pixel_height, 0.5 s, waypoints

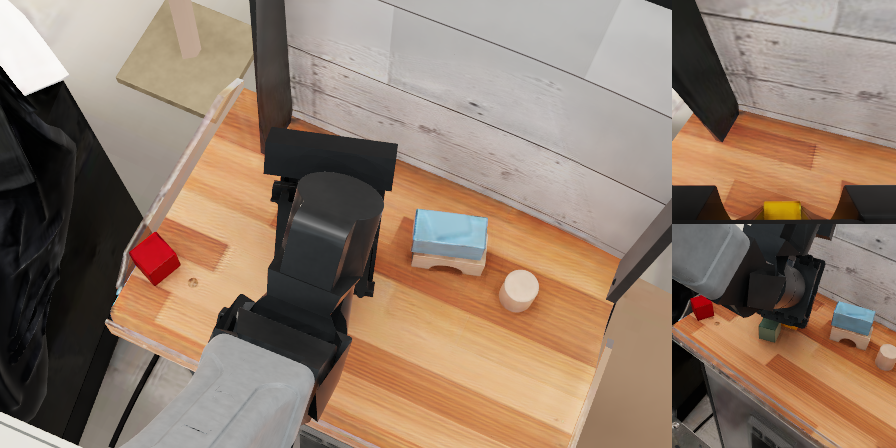R -5 760 298, 11 61 79, 99 1 -14, 27. Camera 780, 0 93 38, 100 0 0

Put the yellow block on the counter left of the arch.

R332227019504501498474
